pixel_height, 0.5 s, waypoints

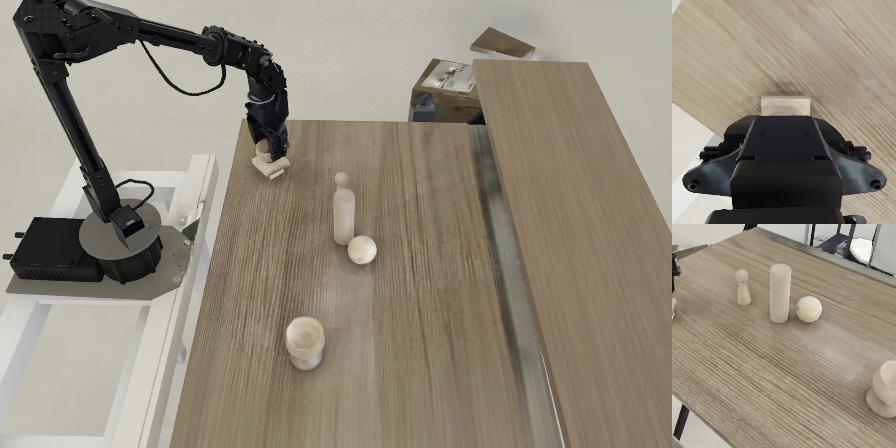R -109 589 676, 0 100 1, 64 1 -77, 40. Camera 645, 0 76 65, 100 0 0

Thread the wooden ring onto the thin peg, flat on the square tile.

R269152043500501501490
